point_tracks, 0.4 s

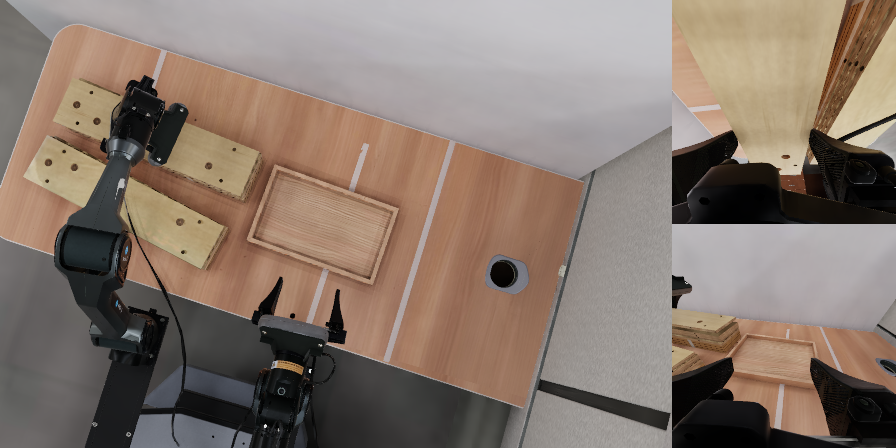R -49 118 1380, 21 -86 46, 98 21 -7, 99. L -392 -187 1461, -36 -2 93, -37 92 -13, 91. Camera 1521, 0 -13 -99
0: (292.1, 354.4, 1.325)
1: (275.8, 283.4, 1.384)
2: (341.2, 297.7, 1.376)
10: (133.9, 116.6, 1.349)
11: (114.1, 150.9, 1.453)
12: (138.2, 97.1, 1.468)

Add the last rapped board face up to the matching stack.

0: (292.1, 354.4, 1.325)
1: (275.5, 283.4, 1.384)
2: (341.5, 297.8, 1.375)
10: (136.4, 117.5, 1.363)
11: (121.5, 141.0, 1.471)
12: (137.0, 107.3, 1.480)
